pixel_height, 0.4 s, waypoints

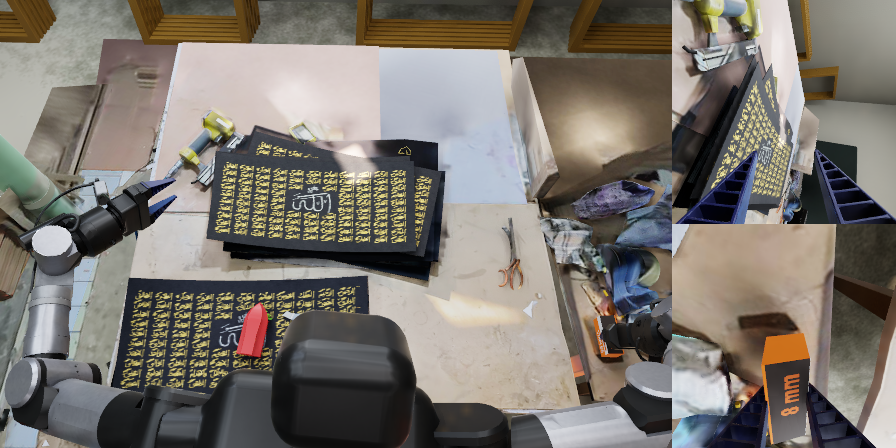R 661 1130 230, 4 100 8, -100 4 1, 33. L -382 958 540, 58 32 75, 21 -95 24, 56. Camera 1156, 0 90 43, 100 0 0

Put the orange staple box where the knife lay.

R594336090498478508467 L172189198500500500501
